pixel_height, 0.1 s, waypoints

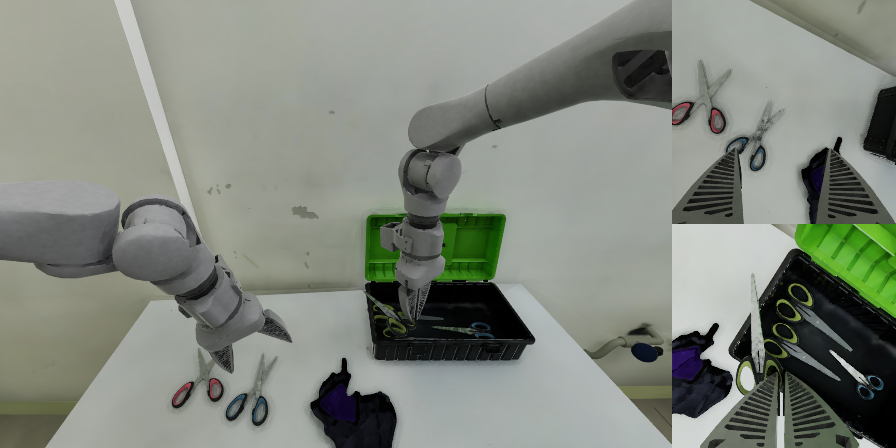R 170 490 428, 5 100 -4, 82 -2 57, 5. L -154 487 336, 16 96 22, 90 -23 37, 110. Base. Camera 626, 0 50 86, 100 1 0

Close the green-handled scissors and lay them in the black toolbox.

R414313137500500500495 L258353137499501501502 B499500501
